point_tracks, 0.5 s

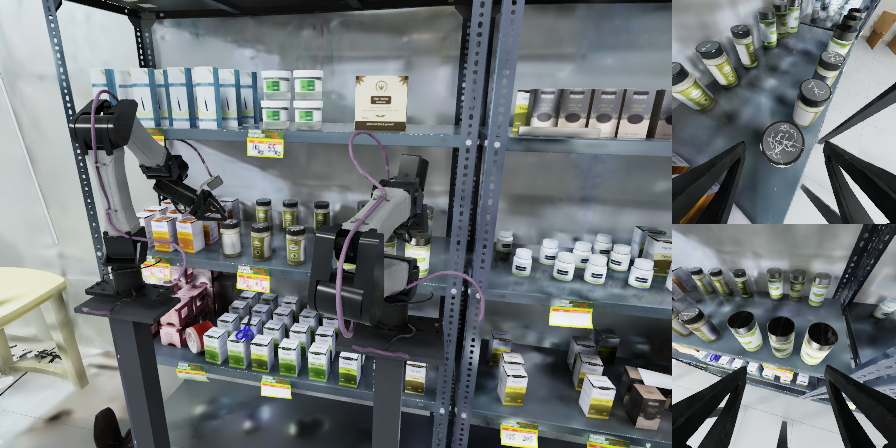R 141 -2 975, 1 18 98, 100 1 -1, 80. L -341 -29 1211, 80 46 39, 28 28 -92, 77. Camera 477, 0 -95 -31
0: (402.4, 212.5, 0.857)
1: (374.0, 222.8, 0.976)
2: (415.5, 223.2, 0.975)
10: (184.0, 194.4, 1.164)
11: (222.3, 218.5, 1.166)
12: (221.5, 210.1, 1.255)

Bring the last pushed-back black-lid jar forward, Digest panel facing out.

0: (402.4, 212.5, 0.857)
1: (373.8, 222.9, 0.976)
2: (415.7, 223.3, 0.975)
10: (190.2, 202.6, 1.180)
11: (228.2, 226.3, 1.185)
12: (226.6, 216.6, 1.273)
